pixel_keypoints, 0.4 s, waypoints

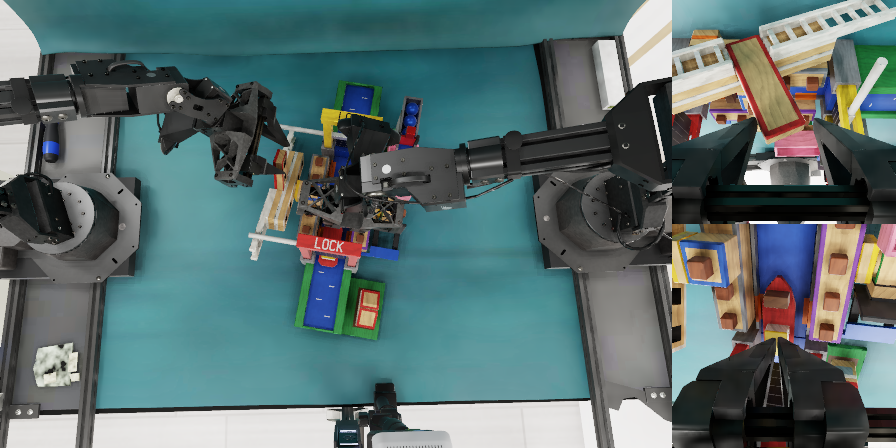R 8 -6 692, -18 23 96, 97 19 13, 0. L -94 -110 684, 51 26 82, 17 -96 21, 43. Camera 800, 0 -21 -98

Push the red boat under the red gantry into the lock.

R518476544497504536508507536 L389347500446370501438428499
